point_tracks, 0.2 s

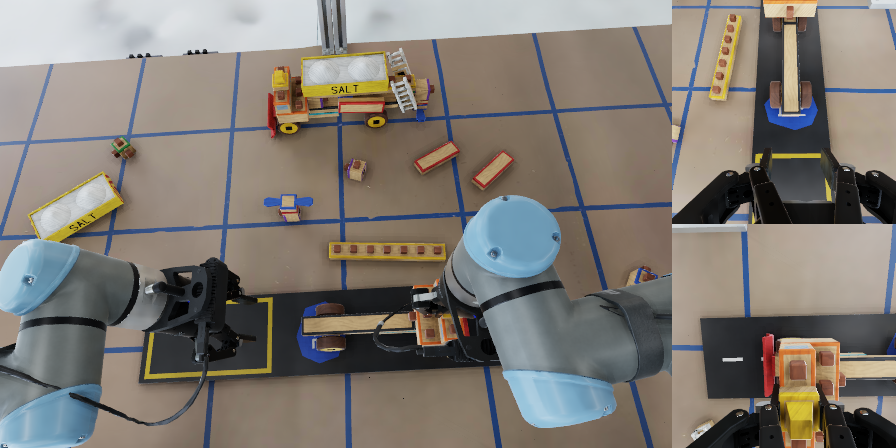R 176 131 666, 6 39 92, -100 6 4, 32. L -136 149 670, 53 32 79, 4 92 -39, 54. Camera 807, -6 -39 -92
0: (467.5, 289.2, 0.556)
1: (467.2, 308.2, 0.665)
2: (433.1, 310.0, 0.667)
10: (186.7, 307.1, 0.575)
11: (247.6, 344.3, 0.656)
12: (249.5, 296.4, 0.685)

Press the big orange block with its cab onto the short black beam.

0: (467.1, 290.6, 0.559)
1: (456.4, 309.9, 0.669)
2: (443.4, 310.6, 0.669)
10: (186.7, 307.2, 0.575)
11: (247.6, 344.4, 0.656)
12: (249.5, 296.4, 0.685)
